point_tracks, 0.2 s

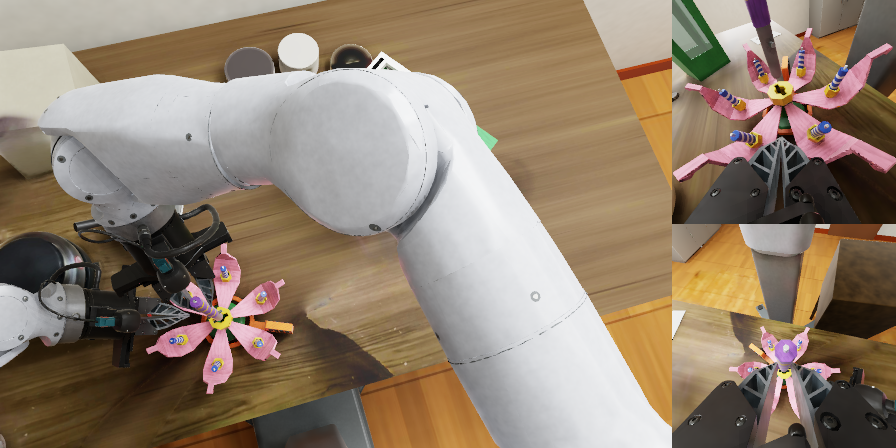R -170 100 684, 24 71 66, -88 45 -17, 12. L -239 140 827, 72 10 69, -6 99 -9, 0. Camera 870, 4 -28 -96
0: (159.4, 237.2, 0.605)
1: (213.8, 297.1, 0.687)
2: (190.4, 309.1, 0.682)
10: (100.9, 316.1, 0.745)
11: (180.0, 321.6, 0.826)
12: (181.1, 308.5, 0.828)

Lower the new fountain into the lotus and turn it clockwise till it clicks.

0: (160.3, 238.0, 0.610)
1: (209.5, 300.0, 0.691)
2: (195.1, 307.3, 0.687)
10: (101.1, 316.2, 0.745)
11: (180.2, 321.7, 0.826)
12: (181.2, 308.6, 0.828)
